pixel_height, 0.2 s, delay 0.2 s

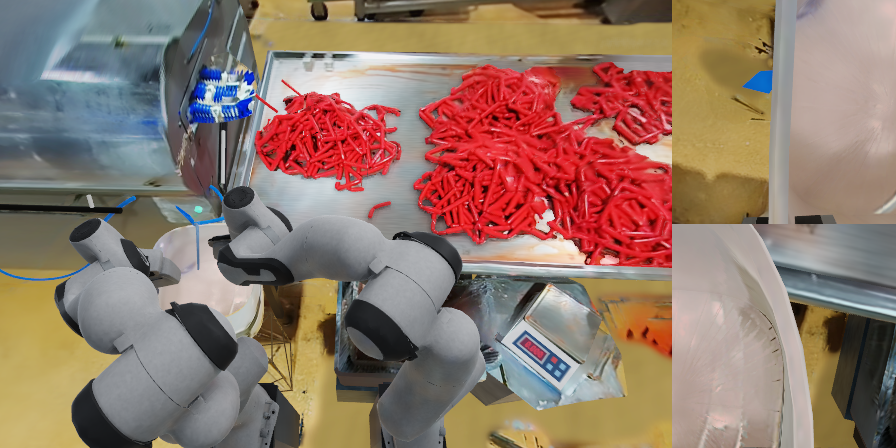R -245 993 504, -7 100 -1, 98 7 16, 4. L -511 993 404, 10 99 -9, 98 -9 16, 5. Camera 1242, -2 85 52, 100 2 0

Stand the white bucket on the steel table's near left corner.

R254249292500499502496 L145287291502497503495
